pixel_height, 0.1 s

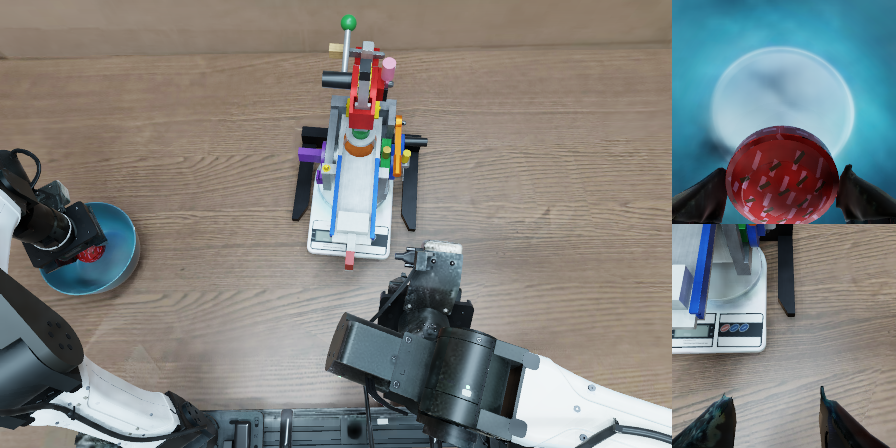R 99 564 127, 7 71 70, 100 0 -10, 36. L -438 715 226, -4 100 6, 84 0 54, 50. Camera 792, -1 94 35, 100 1 0

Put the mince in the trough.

R418284229500500500501 L075241112504500503499
